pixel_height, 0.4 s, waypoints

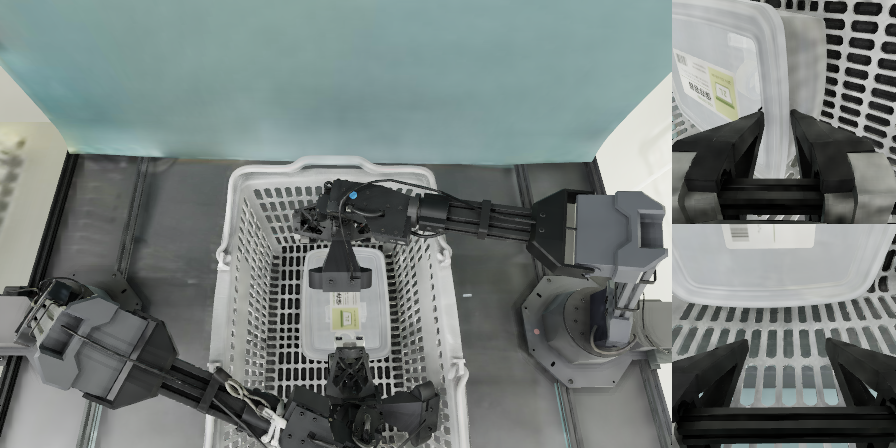R 19 716 293, 0 99 16, -100 1 -1, 55. L 30 728 74, 0 80 61, 0 61 -80, 18. Camera 840, 2 92 40, 100 -2 0

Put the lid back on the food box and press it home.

R339232122505496500499 L344359093500499501487
